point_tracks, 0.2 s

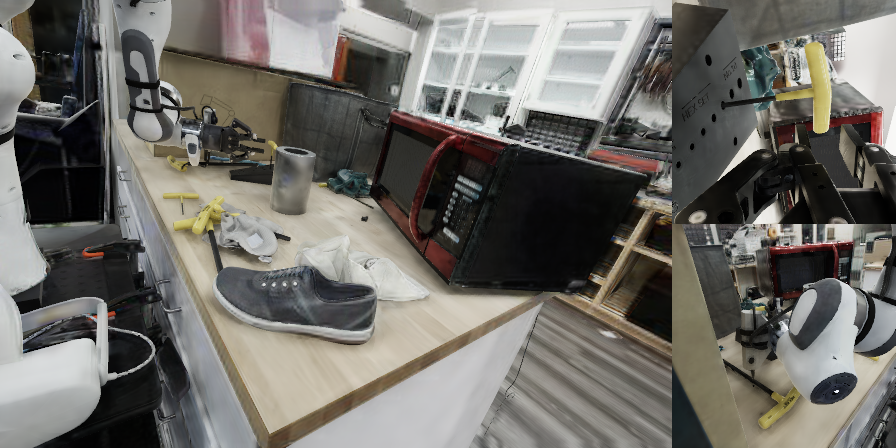R -231 -241 1000, 96 10 27, 23 -83 -50, 29. Camera 313, 19 -91 -38
0: (219.8, 138.9, 0.968)
1: (260.0, 153.2, 1.013)
2: (261.8, 138.1, 0.988)

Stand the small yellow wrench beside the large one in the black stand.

0: (212.3, 129.7, 0.934)
1: (254.3, 145.1, 0.970)
2: (254.6, 132.5, 0.931)
